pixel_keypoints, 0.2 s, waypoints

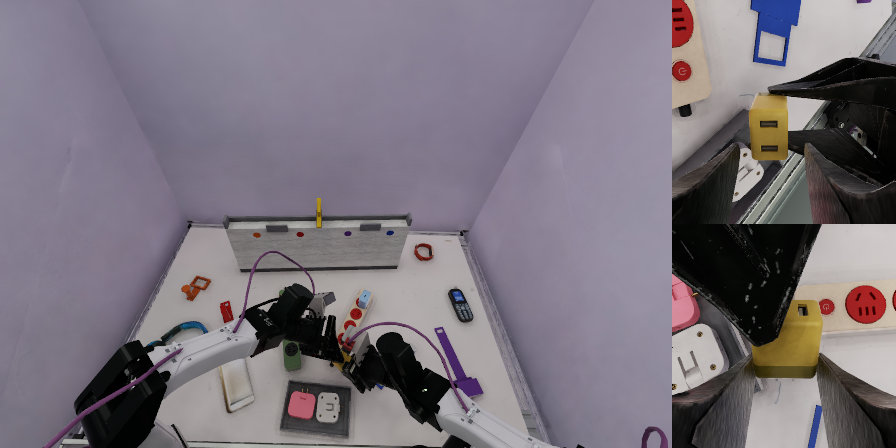R 33 365 740, -73 6 68, 51 -61 60, 40. L -4 334 731, 76 42 50, 62 -22 -75, 45. Camera 880, 3 -69 -72

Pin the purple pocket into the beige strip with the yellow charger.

R552731499511715517515705484 L462683507507699511494695502
